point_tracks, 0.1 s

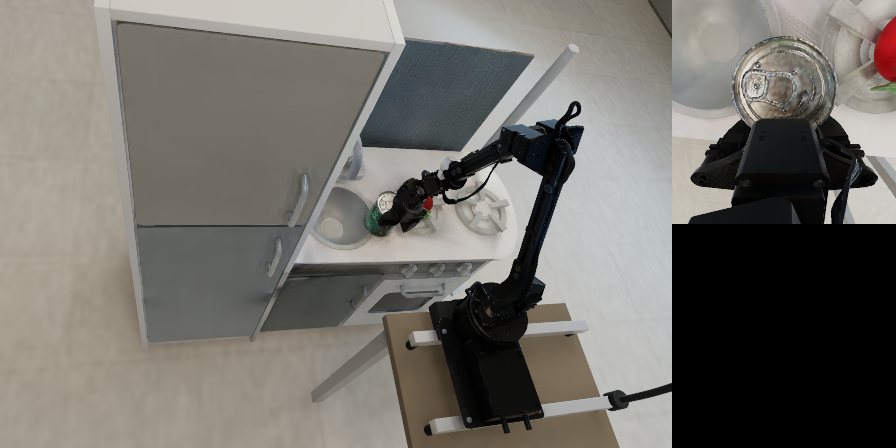R 121 4 1039, -28 43 86, 93 -10 36, 44. Camera 898, 28 -48 -83
0: (419.9, 197.9, 0.936)
1: (380.9, 227.4, 1.027)
2: (408.7, 224.1, 1.050)

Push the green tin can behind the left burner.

0: (418.7, 195.7, 0.940)
1: (379.8, 225.1, 1.032)
2: (407.2, 221.6, 1.055)
